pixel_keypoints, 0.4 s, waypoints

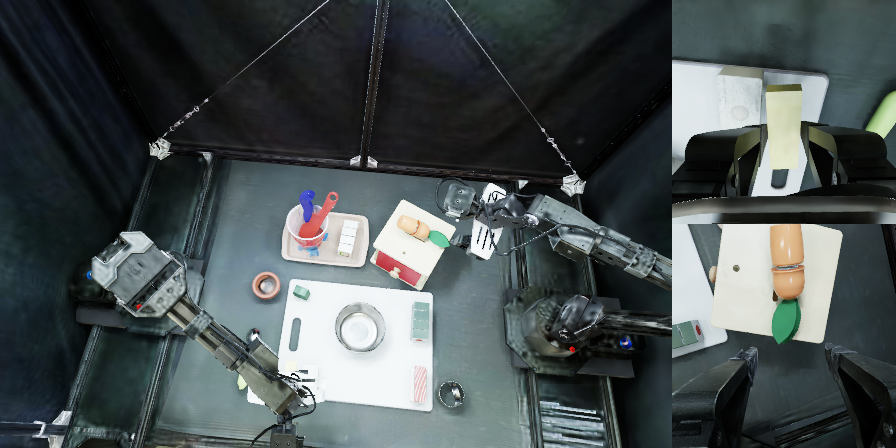R 264 13 934, -37 16 92, 35 -89 29, 52. L -99 340 940, -5 25 97, -100 -1 -5, 23. Camera 1056, 1 -44 -90

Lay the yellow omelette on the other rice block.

R660495500617533498626485500 L458741492455730494470732492
